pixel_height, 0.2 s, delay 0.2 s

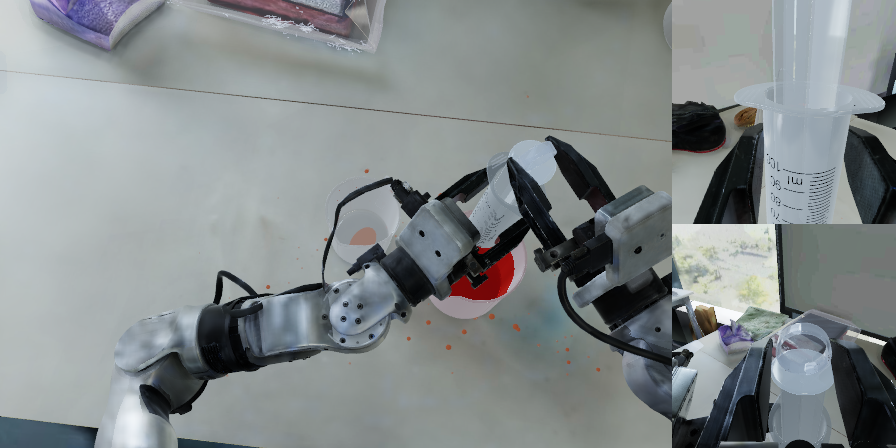R 151 591 231, -48 0 87, 87 4 48, 29. L 153 679 237, 79 -9 60, 61 2 -79, 38. Camera 925, 0 96 29, 100 0 0

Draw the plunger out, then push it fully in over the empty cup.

R481115364495492501471 L468154289499493499490
